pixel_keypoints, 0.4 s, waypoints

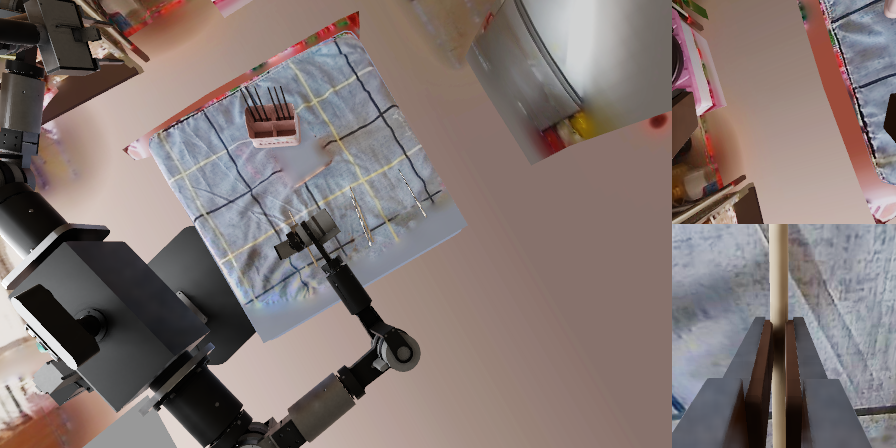R -98 55 1342, 0 4 100, 89 -46 2, 4. L -516 -416 990, 39 -27 88, 21 96 20, 74. Camera 1387, 0 -4 -100

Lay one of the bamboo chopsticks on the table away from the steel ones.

R436532507439533506444530506
